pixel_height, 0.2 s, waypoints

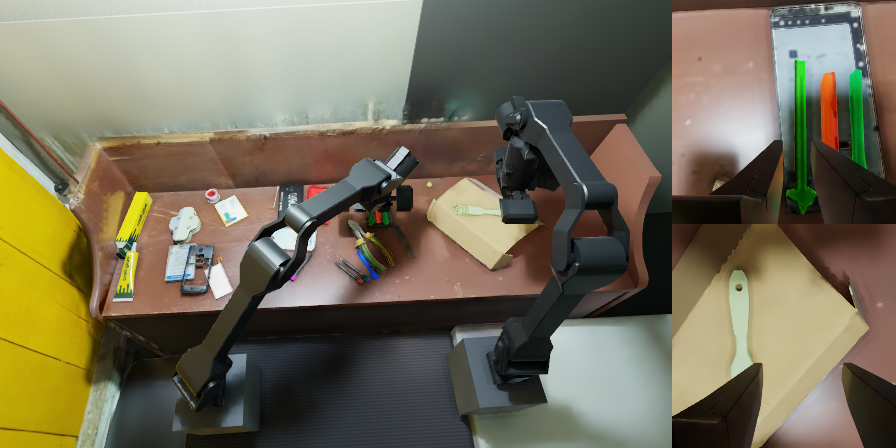R 365 696 475, 17 98 -5, -13 -2 -99, 40. L 71 796 550, -2 89 45, 100 2 0, 14. Camera 854, -2 85 52, 100 2 0

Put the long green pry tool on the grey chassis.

R508204158500500500499 L364201101500500500502
